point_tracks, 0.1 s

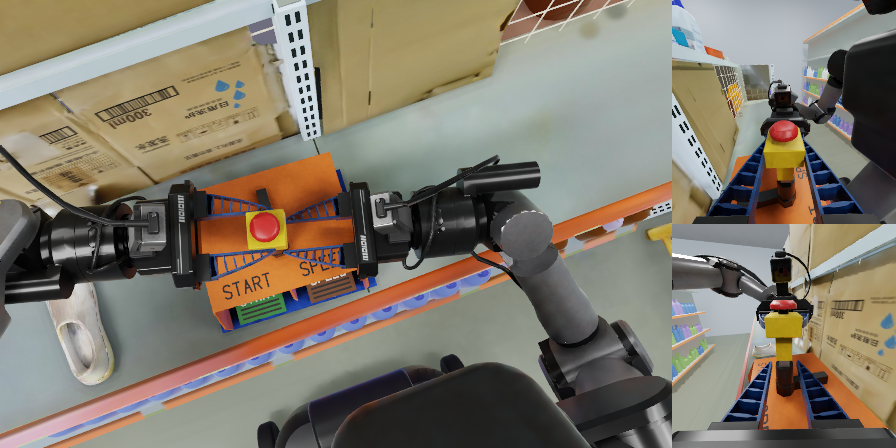R -56 17 685, -99 10 -2, -11 -98 19, 35. L -85 9 629, 100 -9 4, 10 98 -18, 44. Camera 846, 0 -19 -98
0: (385.5, 227.2, 0.687)
1: (294.5, 258.2, 0.680)
2: (290.6, 215.9, 0.690)
10: (161.1, 241.1, 0.625)
11: (265.7, 258.4, 0.624)
12: (261.7, 205.1, 0.635)

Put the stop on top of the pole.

0: (390.1, 227.0, 0.688)
1: (299.2, 257.8, 0.681)
2: (295.4, 215.4, 0.691)
10: (161.7, 241.4, 0.627)
11: (264.6, 240.1, 0.630)
12: (263.3, 223.5, 0.633)
